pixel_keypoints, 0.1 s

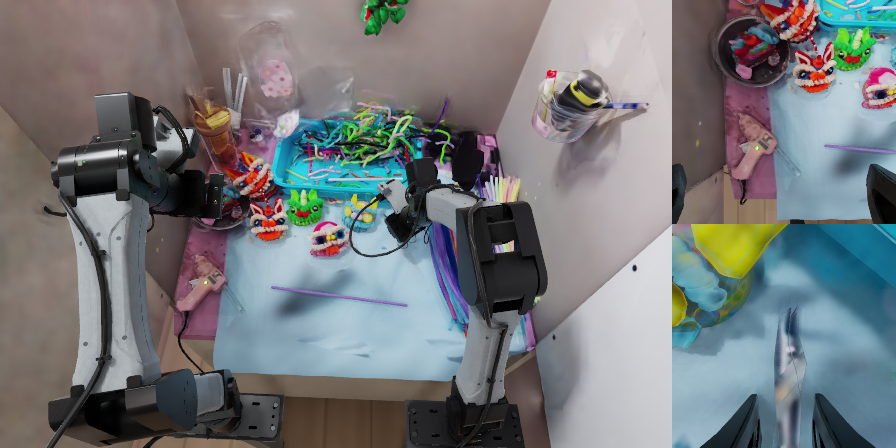R 147 9 995, -21 22 95, 81 -51 30, 30. L -238 -40 670, 3 6 100, 100 4 -3, 98. Camera 860, -1 -54 -84

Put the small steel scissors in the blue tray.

R579499526553526522570509524 L320447500
